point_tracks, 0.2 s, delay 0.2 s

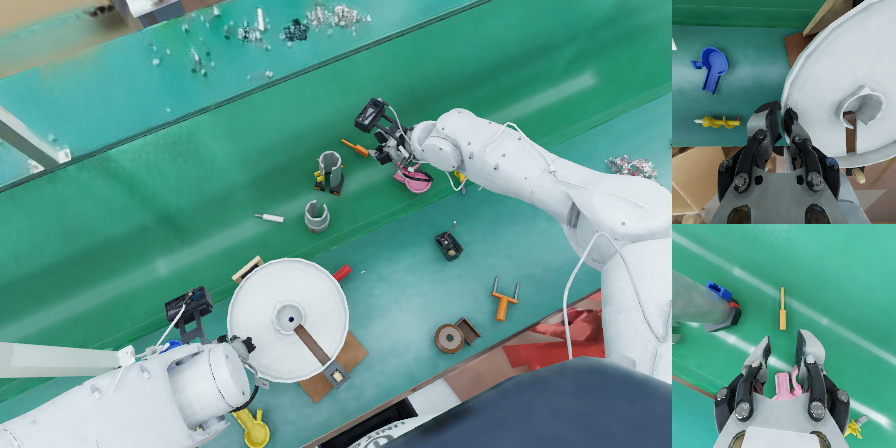R 96 -186 967, -51 -11 85, 57 -78 24, 34. L -185 223 726, -9 9 99, 89 -44 12, 4. Camera 910, 0 -33 -95
0: (409.2, 144.2, 0.865)
1: (369.8, 155.2, 0.960)
2: (382.1, 138.7, 0.973)
10: (221.0, 364.2, 0.607)
11: (239.8, 344.1, 0.728)
12: (227.8, 350.4, 0.725)

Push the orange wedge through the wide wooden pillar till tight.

0: (405.3, 144.2, 0.877)
1: (367.1, 155.3, 0.974)
2: (379.3, 139.1, 0.987)
10: (221.0, 364.3, 0.607)
11: (238.9, 344.5, 0.727)
12: (228.7, 349.9, 0.725)
